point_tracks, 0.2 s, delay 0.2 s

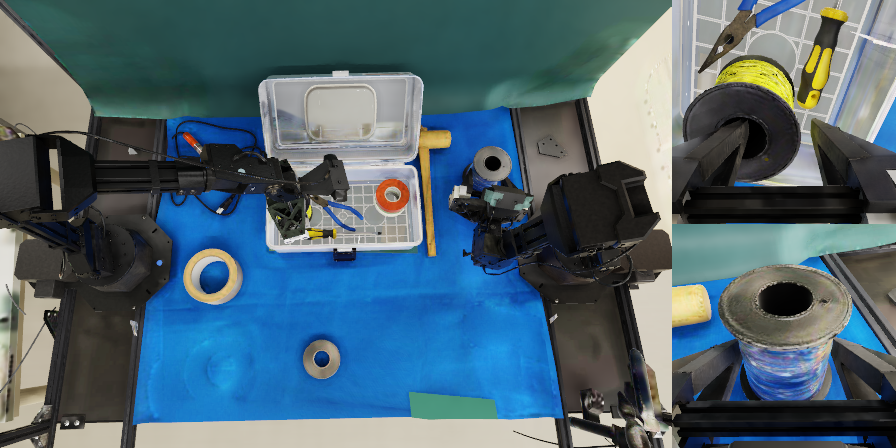R 330 -107 904, 18 -84 51, 98 17 -6, 63. L -85 -22 844, 9 26 96, 25 93 -27, 42. Camera 890, -1 -27 -96
0: (487.1, 221.1, 0.843)
1: (467.7, 172.1, 0.906)
2: (505.7, 178.2, 0.901)
10: (281.4, 193.8, 0.728)
11: (297.8, 227.2, 0.835)
12: (291.1, 199.2, 0.852)

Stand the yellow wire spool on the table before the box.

0: (487.1, 221.1, 0.843)
1: (478.1, 173.7, 0.905)
2: (495.2, 176.5, 0.903)
10: (281.3, 193.8, 0.728)
11: (295.4, 217.6, 0.841)
12: (293.2, 208.5, 0.846)
